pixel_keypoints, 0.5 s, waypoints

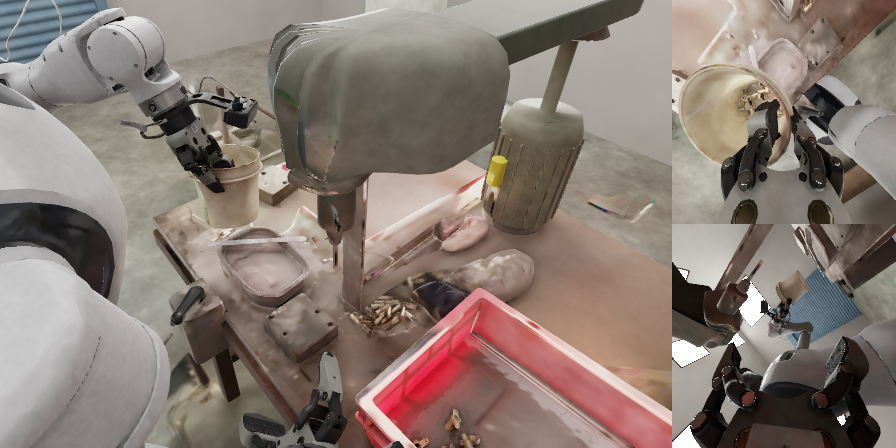R -51 186 531, -19 -60 78, -65 67 35, 121. L -202 -69 784, 42 77 49, -8 56 -82, 10. Camera 687, 0 -77 -64

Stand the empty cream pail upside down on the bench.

R446805647479649671381710572 L358383423402485378403483375
